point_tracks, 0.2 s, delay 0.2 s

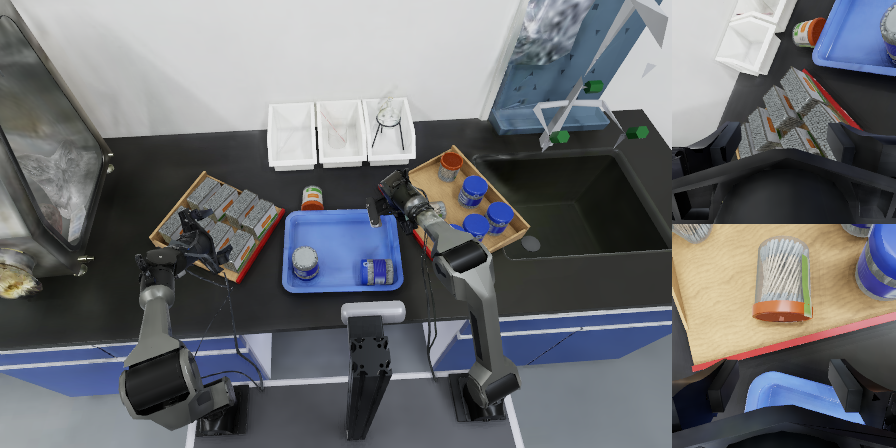R 194 -32 1151, 25 26 93, 21 93 -31, 84. L -289 18 983, 25 -33 91, 43 88 20, 84. Camera 1032, -1 -55 -83
0: (399.8, 199.5, 1.039)
1: (399.5, 196.2, 1.168)
2: (408.9, 229.8, 1.135)
10: (188.1, 250.5, 0.874)
11: (227.1, 250.0, 0.994)
12: (206.2, 212.4, 0.973)

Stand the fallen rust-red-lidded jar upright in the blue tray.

0: (399.9, 199.5, 1.039)
1: (399.5, 196.1, 1.168)
2: (409.0, 230.0, 1.135)
10: (187.9, 248.7, 0.872)
11: (226.5, 247.5, 0.992)
12: (205.4, 209.7, 0.969)
